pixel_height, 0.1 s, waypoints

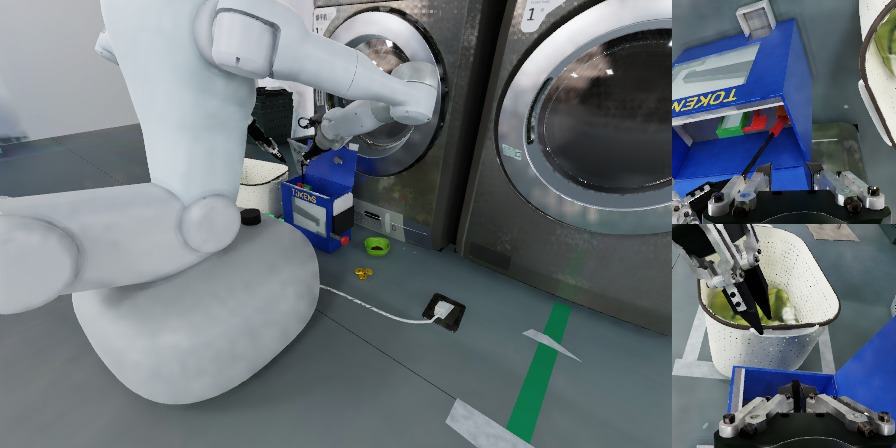R -131 420 1218, -46 65 60, 64 -22 73, 6. L -212 406 1239, 57 79 24, -54 13 83, 29. Camera 728, 0 49 87, 100 0 0

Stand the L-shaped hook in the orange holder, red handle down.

R302165307491500499494 L282160322500500500501
